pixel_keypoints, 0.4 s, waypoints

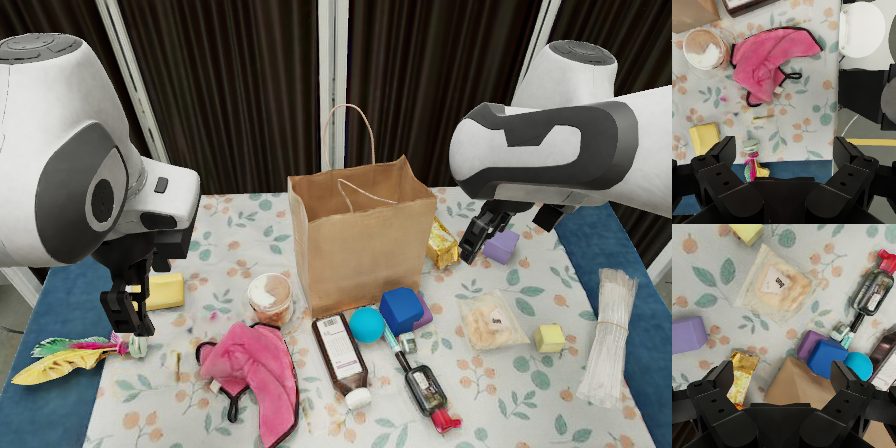R 228 27 789, -10 64 76, -68 51 -52, 85. L -222 90 620, 1 67 74, 1 74 -67, 85. Camera 818, 0 -65 -76

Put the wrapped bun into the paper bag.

R678554605687604572630630615
